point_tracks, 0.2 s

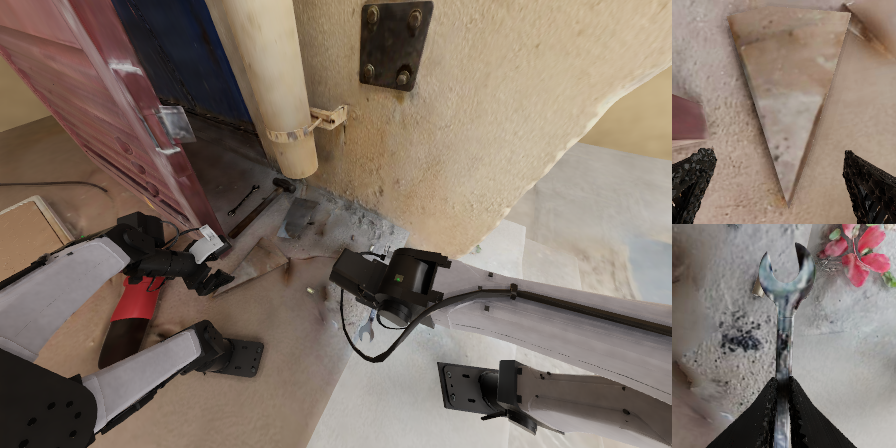R 106 172 458, 11 33 94, 92 33 -23, 11. L -322 125 530, 32 29 90, 71 55 -43, 94. Camera 865, -5 -58 -81
0: (386.3, 295.6, 0.346)
1: (373.4, 291.9, 0.462)
2: (385.8, 297.1, 0.455)
10: (175.1, 264.0, 0.422)
11: (231.2, 282.1, 0.505)
12: (213.0, 255.6, 0.554)

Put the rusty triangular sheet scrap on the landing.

0: (374.3, 301.0, 0.333)
1: (367.7, 295.9, 0.448)
2: (375.8, 299.5, 0.443)
10: (175.7, 264.7, 0.420)
11: (232.2, 282.8, 0.502)
12: (214.5, 256.1, 0.553)
